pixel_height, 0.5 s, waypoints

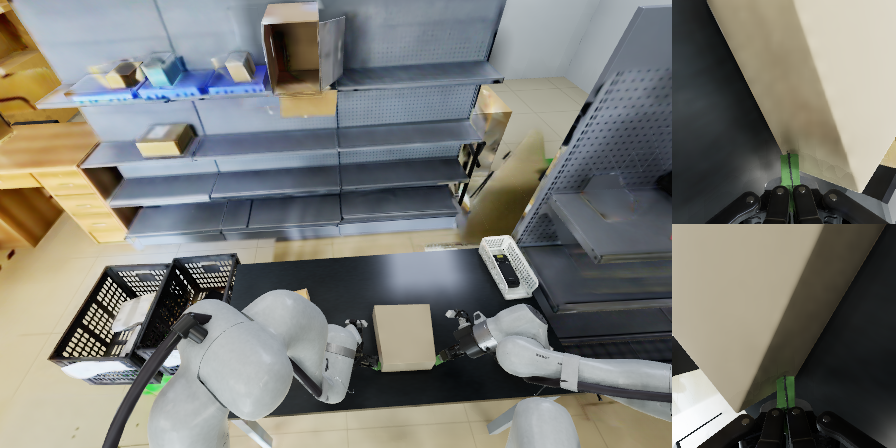R 298 1063 386, -66 75 -7, 69 63 35, 0. L 98 1077 377, 68 73 4, 71 -64 -30, 0. Camera 1103, -3 72 69, 100 4 0

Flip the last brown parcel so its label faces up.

R440359040500500500501 L375364028500502500499
